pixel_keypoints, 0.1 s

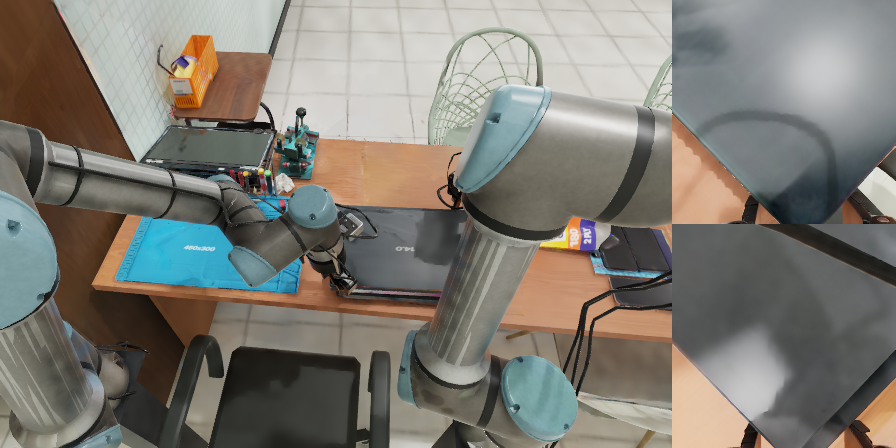R 326 -26 1071, -5 66 75, -67 -58 47, 55. L -2 129 947, 12 52 84, 68 58 -45, 54. Camera 887, 0 -62 -79

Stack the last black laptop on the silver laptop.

R640435503635497507617478498 L493548500509597505492572497
